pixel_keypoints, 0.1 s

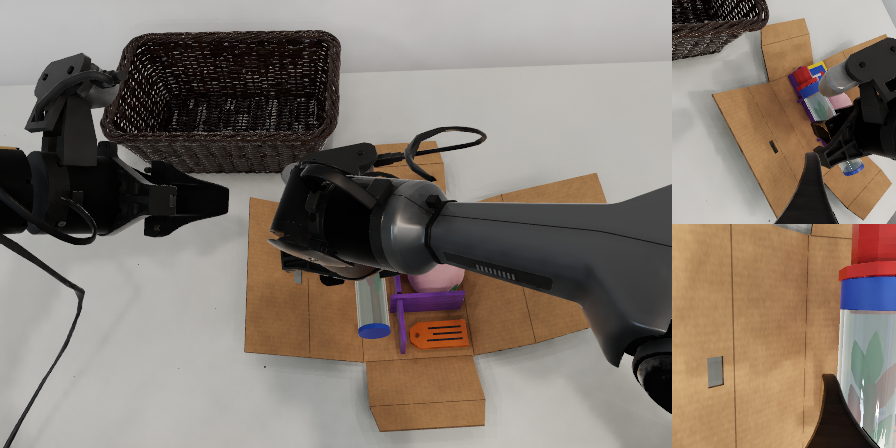R 35 42 611, 23 26 94, 97 -17 -19, 32. L -118 -23 476, 69 0 73, 72 8 -69, 46. Camera 625, -5 -50 -86

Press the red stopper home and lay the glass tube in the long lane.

R510526515514568510551560514 L210452500381463503341457497
